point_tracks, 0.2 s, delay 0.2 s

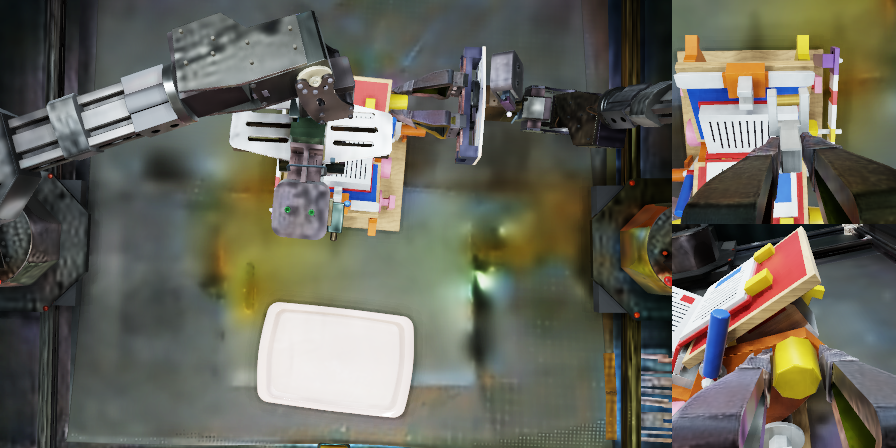R 83 -160 741, -100 -8 2, 8 -98 18, 23. L -23 -61 622, -3 33 94, -100 -6 -1, 10. Camera 846, -1 -4 -100
0: (489.8, 109.5, 0.738)
1: (397.8, 118.3, 0.737)
2: (399.8, 87.4, 0.745)
10: (314.2, 112.3, 0.509)
11: (301.5, 168.0, 0.621)
12: (328.2, 169.6, 0.622)

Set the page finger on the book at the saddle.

0: (489.8, 109.4, 0.738)
1: (398.3, 110.0, 0.739)
2: (399.2, 95.8, 0.743)
10: (342.6, 108.3, 0.549)
11: (332.5, 164.6, 0.661)
12: (349.4, 166.2, 0.660)
